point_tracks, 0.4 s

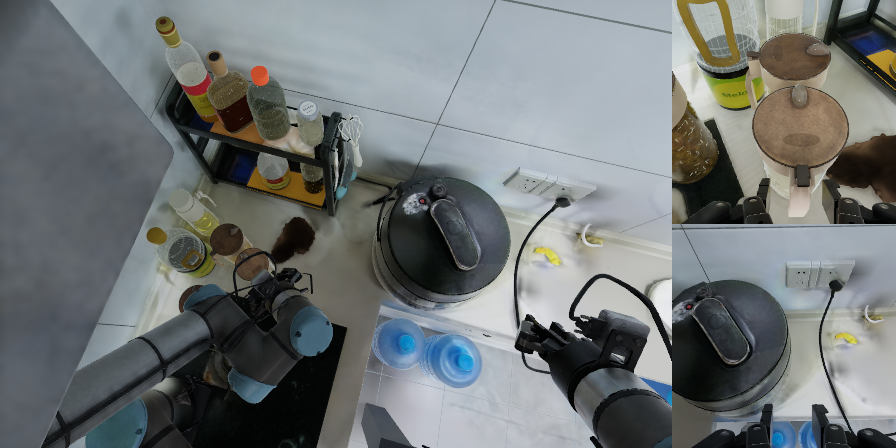R 325 163 571, 13 -17 98, 96 27 -9, 35. L -170 147 903, -42 -14 90, 70 -68 22, 46. Camera 1020, 0 -31 -95
0: (582.6, 369.8, 0.454)
1: (524.5, 322.1, 0.573)
2: (559.9, 332.3, 0.568)
10: (281.5, 298.3, 0.796)
11: (277.8, 273.3, 0.911)
12: (258.0, 292.3, 0.896)

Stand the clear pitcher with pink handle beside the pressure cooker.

0: (582.6, 369.7, 0.454)
1: (524.4, 322.0, 0.573)
2: (559.9, 332.3, 0.568)
10: (280.5, 297.3, 0.801)
11: (270.9, 278.3, 0.912)
12: (263.3, 285.6, 0.906)
